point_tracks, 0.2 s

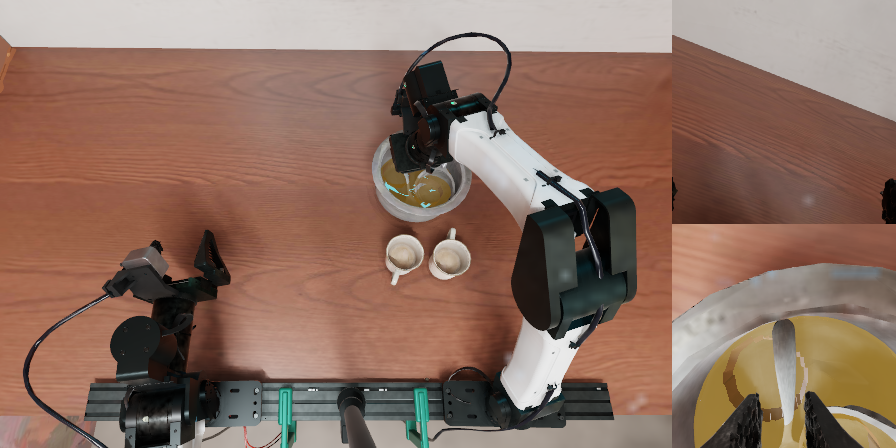R 138 -125 785, -12 6 99, 97 -20 13, 22. L -240 31 636, -4 -89 46, 94 -19 -29, 95. Camera 785, 1 -32 -95
0: (428.9, 143.3, 0.666)
1: (397.2, 161.1, 0.783)
2: (418.0, 157.2, 0.788)
10: (170.6, 319.9, 0.581)
11: (213.7, 237.0, 0.620)
12: (152.4, 249.8, 0.653)

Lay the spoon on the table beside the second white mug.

0: (430.9, 141.9, 0.686)
1: (396.4, 161.7, 0.800)
2: (416.0, 158.7, 0.808)
10: (170.6, 319.9, 0.581)
11: (213.6, 237.0, 0.620)
12: (152.4, 249.7, 0.653)
